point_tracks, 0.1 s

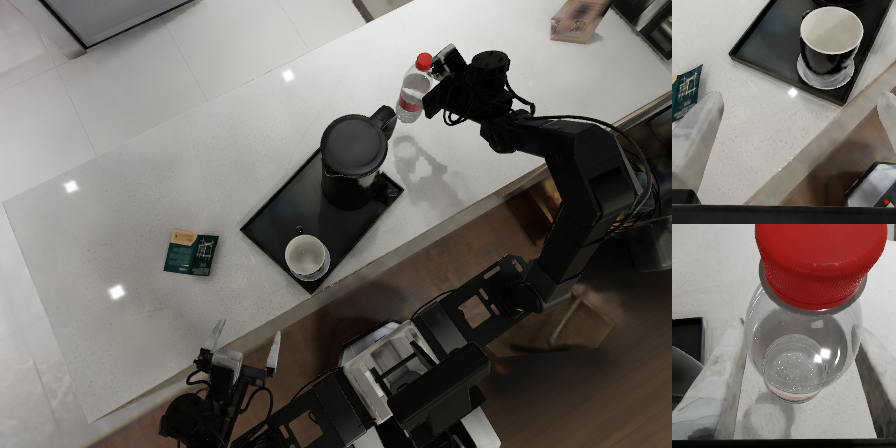R 179 -304 833, -60 -51 61, 73 -66 16, 64. L -160 200 706, 20 -75 64, 97 25 -1, 101. Camera 955, 0 -23 -97
0: (463.9, 100.3, 0.759)
1: (405.5, 94.6, 0.826)
2: (432.6, 71.1, 0.840)
10: (223.3, 401.5, 0.630)
11: (280.5, 341.6, 0.706)
12: (216.6, 325.1, 0.707)

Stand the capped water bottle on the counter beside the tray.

0: (472.5, 103.7, 0.782)
1: (421.1, 92.7, 0.852)
2: (434.5, 80.9, 0.860)
10: (225.4, 383.7, 0.649)
11: (284.7, 332.1, 0.724)
12: (224.5, 311.2, 0.731)
